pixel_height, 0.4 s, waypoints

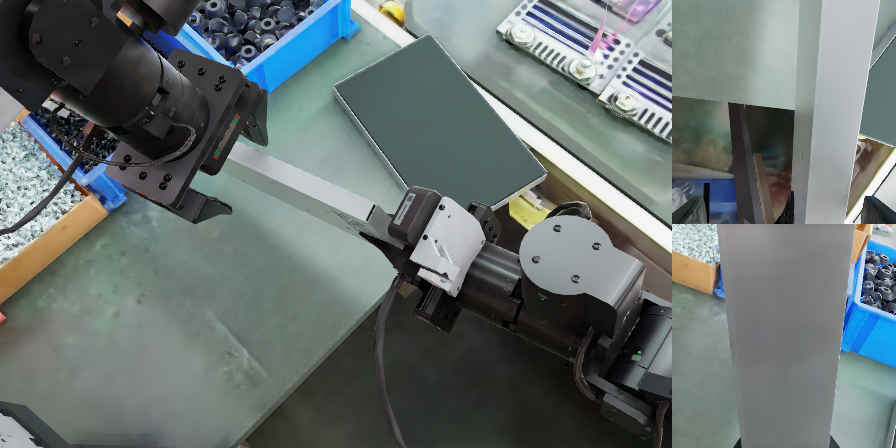R 7 532 212, -81 27 53, 48 -23 85, 16. L -108 457 237, 28 96 8, 47 -20 86, 59. Camera 697, -5 92 38, 100 6 0

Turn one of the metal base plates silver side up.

R376235166501498501484 L254171224502500500492
